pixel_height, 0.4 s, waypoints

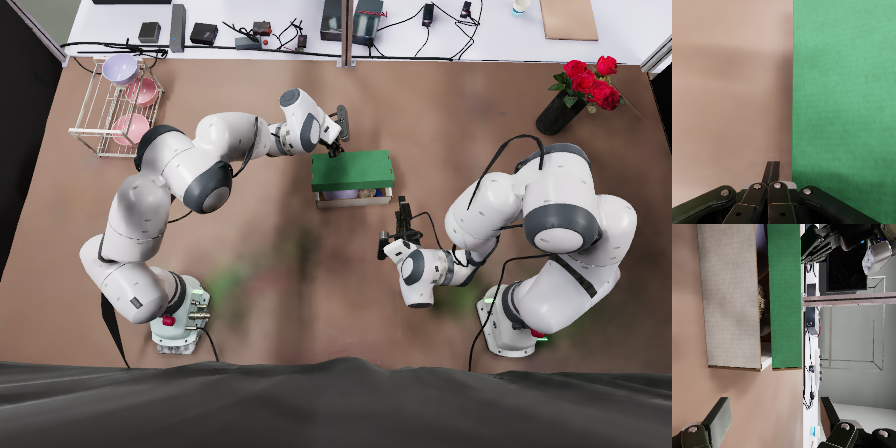R 199 1119 448, -7 26 96, -2 -97 26, 76. L 4 1175 688, 42 91 3, 7 0 -100, 0. Camera 1219, -1 95 32, 100 1 0

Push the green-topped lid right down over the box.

R400205104500500500501 L343158050500501500499
